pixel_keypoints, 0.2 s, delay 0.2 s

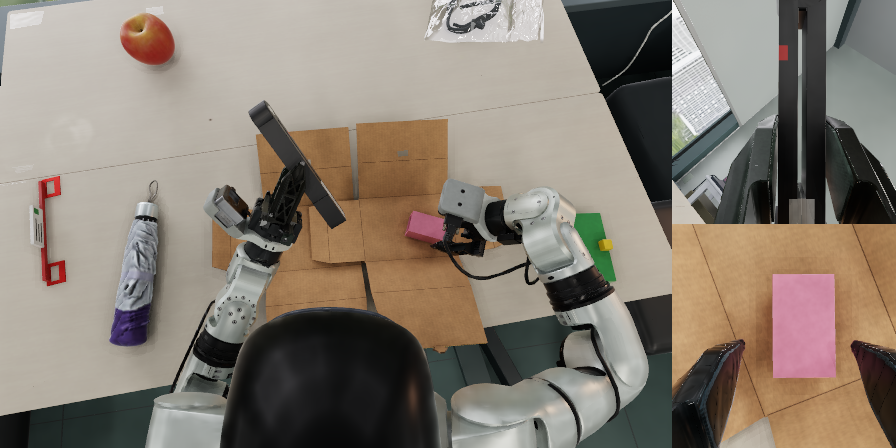R 170 6 652, -52 12 84, 30 -90 31, 61. L -44 -68 479, 41 -82 -40, 9 47 -88, 22. Camera 671, 0 -31 -95

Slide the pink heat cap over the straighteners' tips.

R662492528595543523606472524 L429535500463420521463411480
